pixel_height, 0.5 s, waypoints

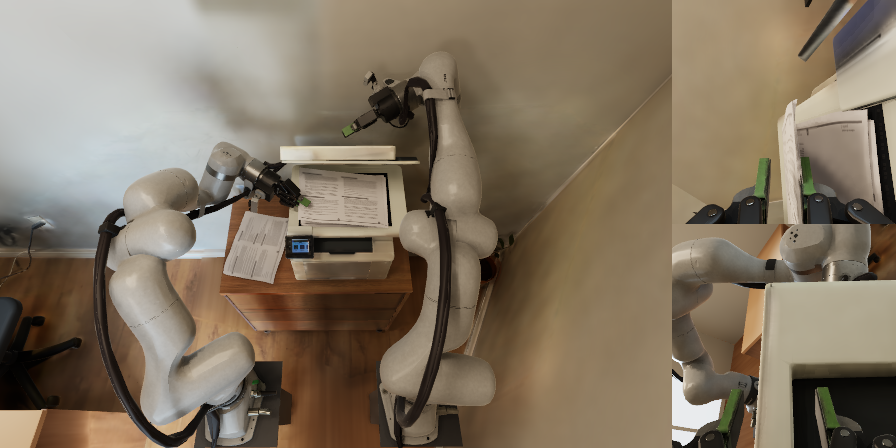R 37 798 739, -86 30 -40, -1 80 61, 55. L -93 1011 621, 85 21 -49, -22 98 4, 24. Camera 1348, 1 88 48, 100 -1 0

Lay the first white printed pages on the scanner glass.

R340149522499501500501 L307209315525502532511
